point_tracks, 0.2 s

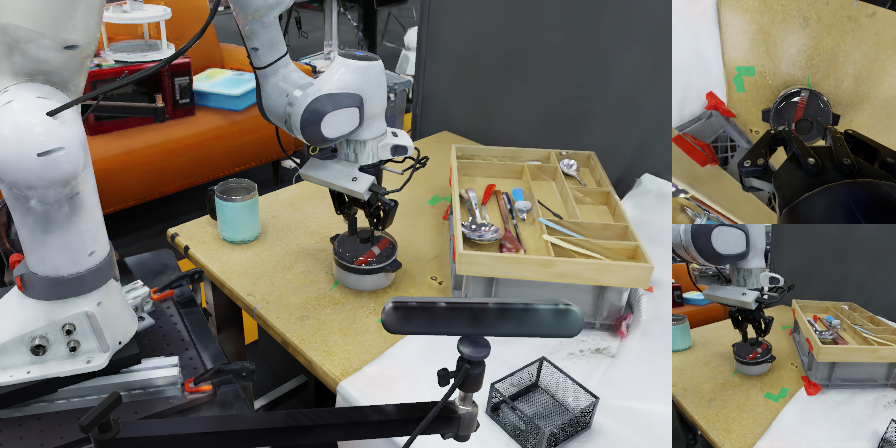R 52 22 1176, 4 84 54, -79 -30 54, 48. Camera 710, 0 -86 -51
0: (362.4, 179.4, 1.111)
1: (378.7, 241.3, 1.158)
2: (349.3, 230.0, 1.194)

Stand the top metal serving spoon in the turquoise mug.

0: (363.4, 178.0, 1.111)
1: (381.3, 240.5, 1.156)
2: (348.8, 228.1, 1.196)
